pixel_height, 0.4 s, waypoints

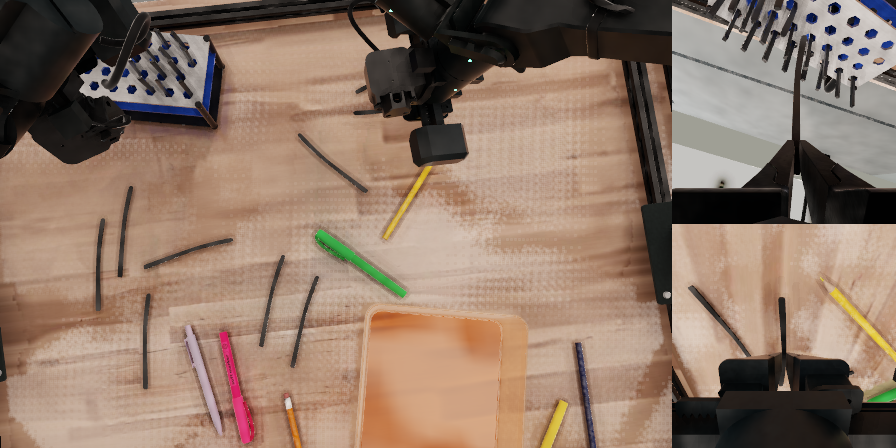R 80 662 226, -33 94 -5, 17 1 -98, 3. L -253 478 236, -8 72 69, -92 21 -34, 3. Camera 699, 0 99 12, 100 0 0

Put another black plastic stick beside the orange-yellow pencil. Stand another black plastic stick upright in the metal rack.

R400106037501499500497 L066033210501500499497
